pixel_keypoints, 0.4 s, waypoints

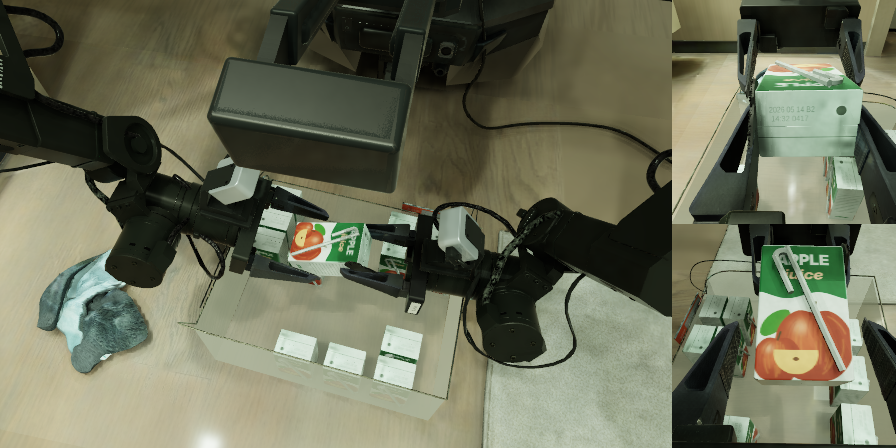R -28 24 595, 95 29 13, -19 85 -50, 76. L 22 32 590, -98 -18 6, 18 -85 49, 50. Camera 768, 0 -52 -86

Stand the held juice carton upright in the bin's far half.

R291439449410438465385550456 L624549476519524501519593530
